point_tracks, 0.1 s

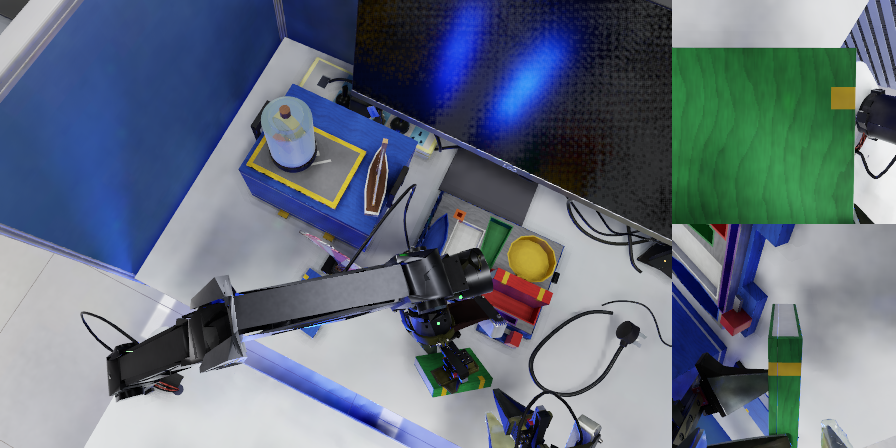R 230 265 633, -20 -47 86, -3 88 47, 45. L 168 227 697, 29 81 52, 26 45 -85, 70. Camera 828, 0 -28 -96
0: (548.3, 491.7, 0.530)
1: (501.3, 393.1, 0.618)
2: (492.0, 424.1, 0.648)
10: (428.4, 314.7, 0.635)
11: (456.3, 390.0, 0.659)
12: (430.0, 348.2, 0.735)

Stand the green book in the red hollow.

0: (545.6, 493.0, 0.532)
1: (495.3, 395.3, 0.619)
2: (485.9, 427.1, 0.649)
10: (428.5, 314.6, 0.635)
11: (454.7, 387.2, 0.663)
12: (431.4, 350.4, 0.731)
